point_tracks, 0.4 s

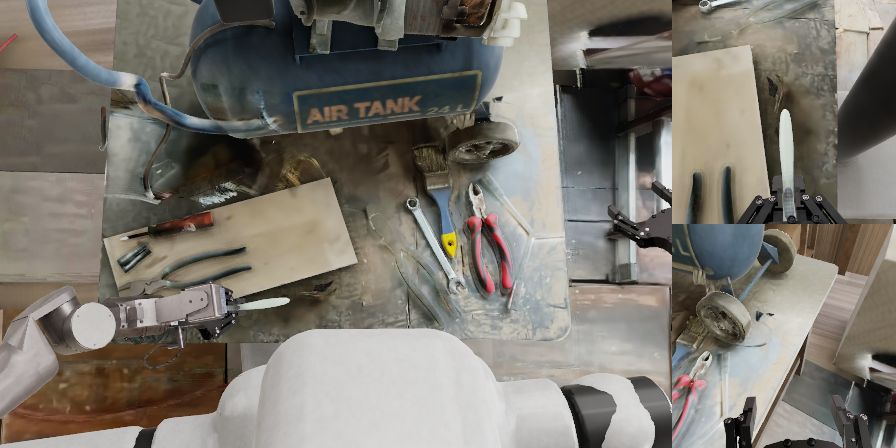R 445 -33 962, -38 -62 68, 89 -46 8, 70. L -155 133 1041, 70 2 71, 15 97 -18, 10. Camera 1100, 0 -18 -98
0: (699.0, 254.6, 0.880)
1: (611.0, 215.3, 0.958)
2: (662.7, 187.6, 0.966)
10: (173.0, 313.0, 0.956)
11: (240.3, 316.6, 1.038)
12: (237.9, 298.0, 1.044)

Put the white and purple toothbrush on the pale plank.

10: (130.2, 314.0, 0.953)
11: (200.0, 309.1, 1.039)
12: (197.3, 296.9, 1.042)
